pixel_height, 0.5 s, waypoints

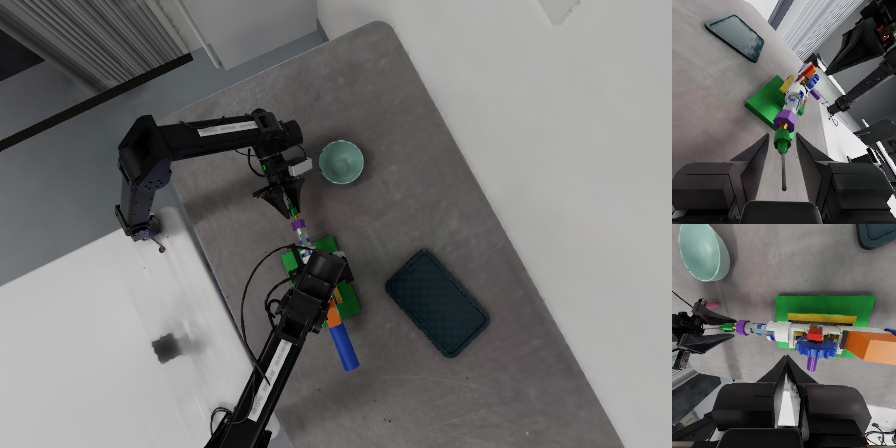R -66 759 -28, -9 97 24, 35 26 -90, 0. L -113 839 124, 32 39 -86, -57 -64 -51, 34. Camera 936, 0 99 11, 100 0 0

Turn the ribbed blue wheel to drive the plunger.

R310279143495500498500 L285195118500500500501
